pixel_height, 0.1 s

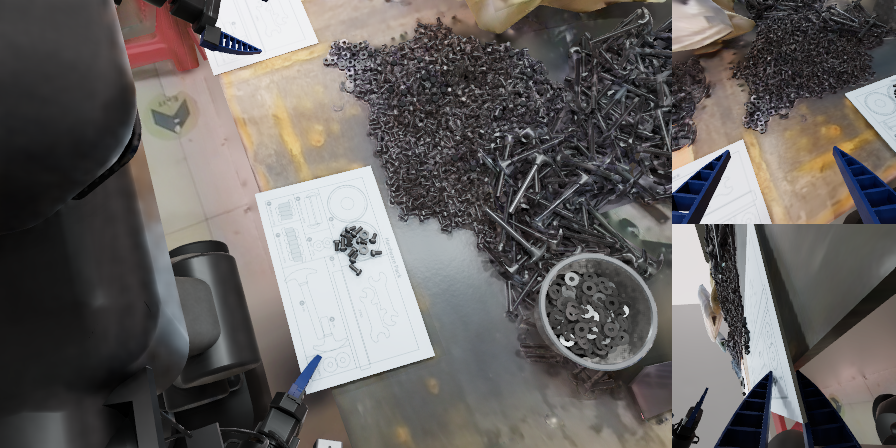R -39 938 53, 43 38 82, -17 92 -34, 23. L -137 766 613, 81 58 -6, -7 1 -100, 102. Camera 947, 0 95 31, 100 0 0

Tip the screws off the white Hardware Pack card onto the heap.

R313365022506500497477
